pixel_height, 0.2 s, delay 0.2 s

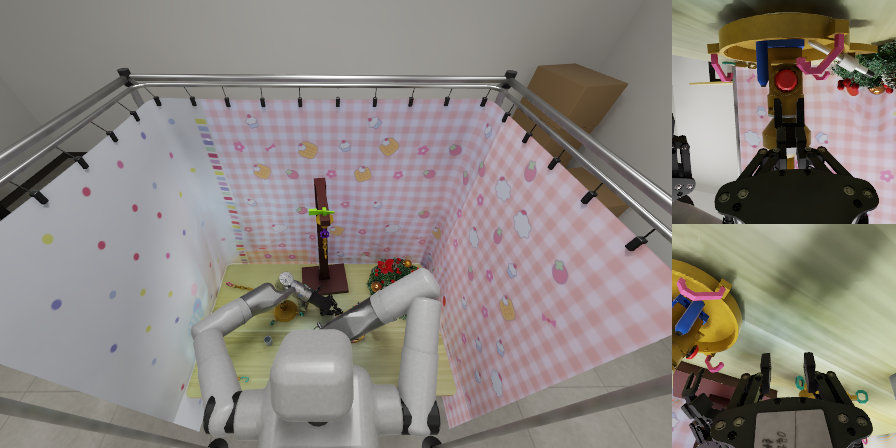R -28 1071 388, -5 95 31, -83 13 -55, 30. L 16 1056 502, 85 43 -29, 33 -1 94, 8. Camera 1173, 1 72 69, 100 -1 0

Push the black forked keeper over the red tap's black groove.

R327341102500500500501 L340313112500501499492
